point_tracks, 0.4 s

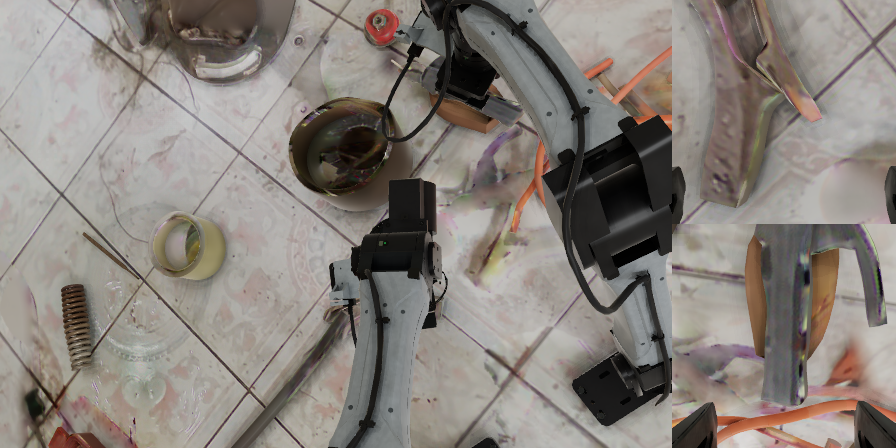R 198 -199 746, 27 14 95, 48 -88 -1, 66. L 94 84 799, 2 19 98, -13 -97 19, 98. Camera 868, -34 -17 -92
0: (478.3, 38.6, 0.632)
1: (465.1, 106.5, 0.746)
2: (495.5, 51.4, 0.745)
10: (408.7, 272.3, 0.681)
11: (393.6, 241.5, 0.810)
12: (406.0, 321.3, 0.787)

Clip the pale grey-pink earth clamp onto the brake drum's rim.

0: (478.2, 38.6, 0.631)
1: (465.1, 106.4, 0.746)
2: (495.4, 51.4, 0.745)
10: (409.7, 275.3, 0.683)
11: (393.5, 247.2, 0.813)
12: (405.4, 326.9, 0.786)
